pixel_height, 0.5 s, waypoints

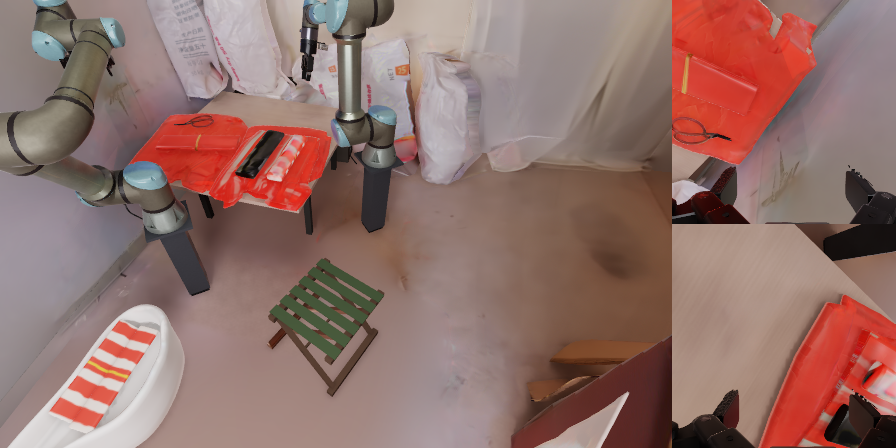R -146 739 1660, -12 93 -36, 27 -32 -91, 87. L -846 537 1255, -19 89 41, -90 0 -43, 88. Camera 1372, 0 72 70, 100 1 0

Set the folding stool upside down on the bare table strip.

R344056709481567512501
